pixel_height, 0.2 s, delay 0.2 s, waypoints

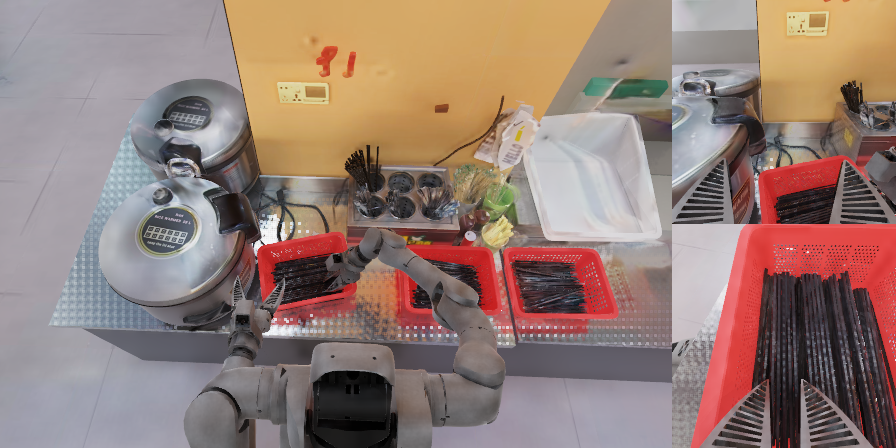R -39 1409 563, -50 86 -11, -23 -1 97, 29. L -225 1099 451, 4 36 93, 100 2 -5, 119. Camera 1478, -1 86 50, 100 1 0

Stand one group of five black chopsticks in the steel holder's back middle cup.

R329286065499500499487
